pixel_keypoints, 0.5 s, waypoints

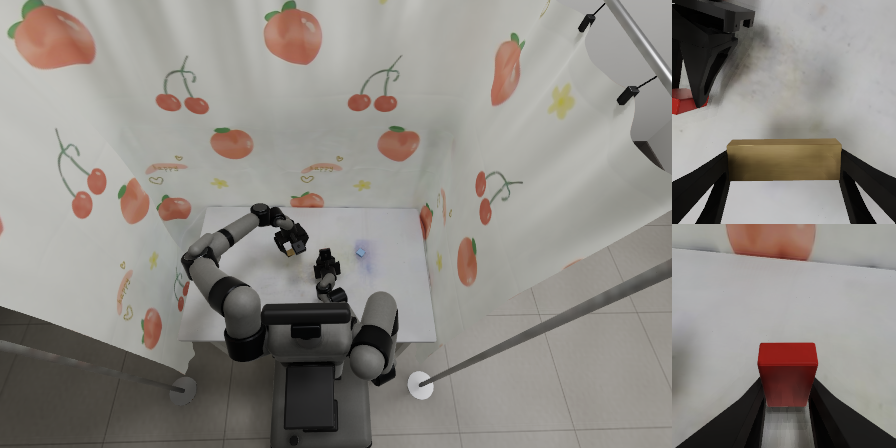R -50 129 1459, -19 -59 78, 98 -17 10, 28. L -160 97 1385, 13 71 69, -88 41 -25, 71. Camera 1370, 1 -50 -87

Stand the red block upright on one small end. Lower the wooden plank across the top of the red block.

R492580504483549503492546502 L452505500449544501469531499
